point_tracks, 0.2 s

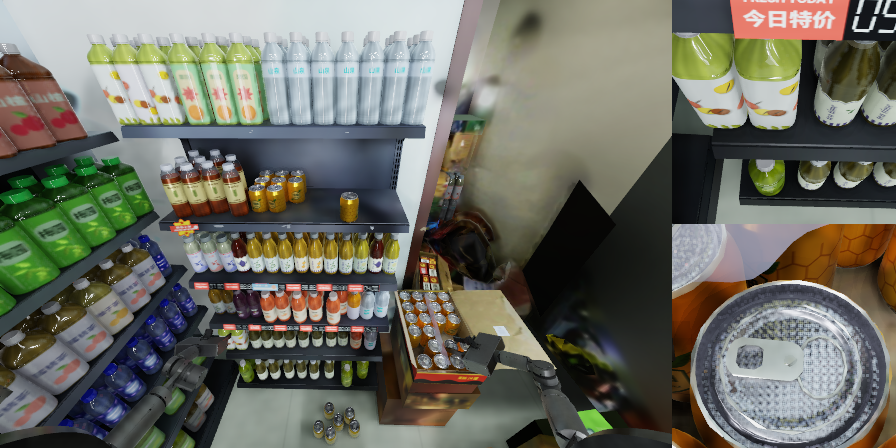R 498 513 973, -54 18 82, 74 -36 57, 63. L -534 508 1034, 0 16 99, 100 -1 0, 96. Base. Camera 450, -1 -83 -56
0: (483.1, 352.5, 0.874)
1: (448.5, 351.1, 0.949)
2: (457.2, 338.4, 0.996)
10: (202.8, 346.1, 0.915)
11: (230.9, 336.1, 1.034)
12: (205.2, 336.4, 1.033)
base: (0.000, 0.000, 0.000)

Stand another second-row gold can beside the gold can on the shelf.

0: (482.9, 352.9, 0.875)
1: (448.3, 351.5, 0.950)
2: (457.0, 338.8, 0.997)
10: (202.9, 346.1, 0.915)
11: (230.9, 336.1, 1.034)
12: (205.3, 336.4, 1.034)
